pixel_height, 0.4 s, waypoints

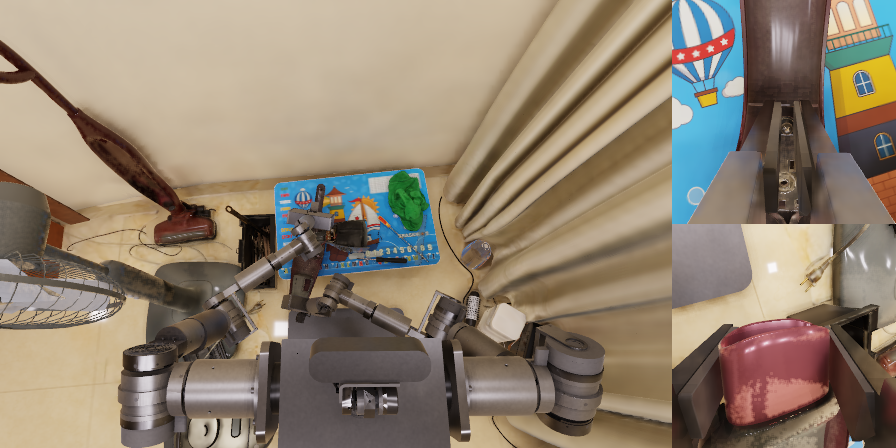R -145 1431 164, -40 91 8, -90 -41 16, 37. L -73 1381 502, 13 87 48, 98 -4 -19, 5. Camera 1448, 0 95 32, 100 0 0

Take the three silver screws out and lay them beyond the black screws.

R297308015499500500497 L317214067500500500499
